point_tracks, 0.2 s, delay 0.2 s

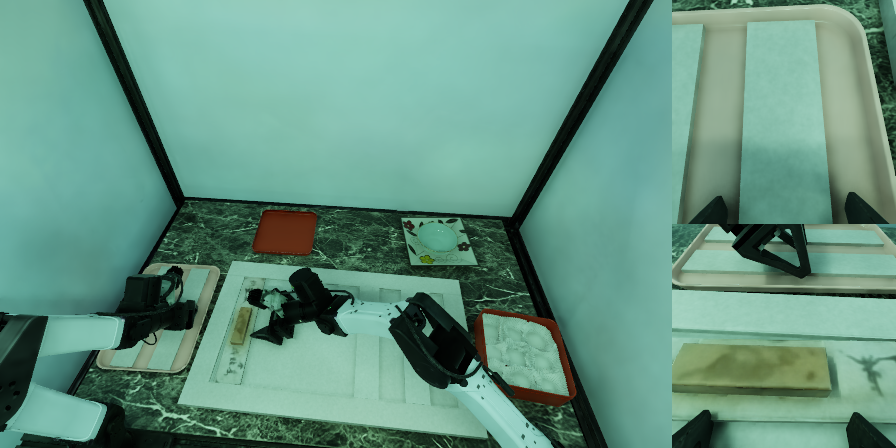R -195 244 866, -90 27 34, 5 -72 69, 80. L -402 220 887, 4 8 100, 100 7 -4, 72. Camera 817, 1 -70 -72
0: (299.9, 311.6, 0.824)
1: (254.8, 338.7, 0.831)
2: (263.0, 302.8, 0.900)
10: (155.5, 317.7, 0.768)
11: (198.8, 310.1, 0.885)
12: (164.3, 307.2, 0.889)

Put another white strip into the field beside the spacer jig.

0: (297.4, 312.2, 0.830)
1: (253.1, 338.0, 0.842)
2: (263.0, 302.7, 0.912)
10: (155.8, 318.2, 0.769)
11: (199.0, 310.4, 0.887)
12: (164.6, 307.8, 0.891)
